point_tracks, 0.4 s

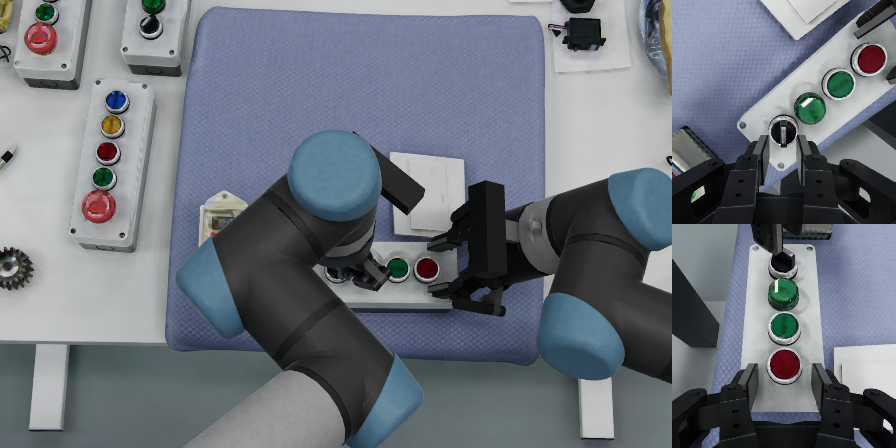R 119 48 1183, -57 22 79, 1 -96 27, 41. L 0 39 1146, 0 28 96, 75 63 -19, 22. Camera 1274, 0 -28 -96
0: (519.3, 244.9, 1.088)
1: (443.4, 293.7, 1.174)
2: (442.6, 240.3, 1.191)
10: (336.0, 229.0, 1.031)
11: (351.0, 272.2, 1.142)
12: (321.5, 247.4, 1.150)

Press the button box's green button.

0: (505.1, 234.7, 1.052)
1: (428.0, 286.4, 1.138)
2: (427.2, 231.5, 1.155)
10: (235.3, 216.5, 1.015)
11: (250.0, 266.9, 1.125)
12: (242.1, 229.4, 1.136)
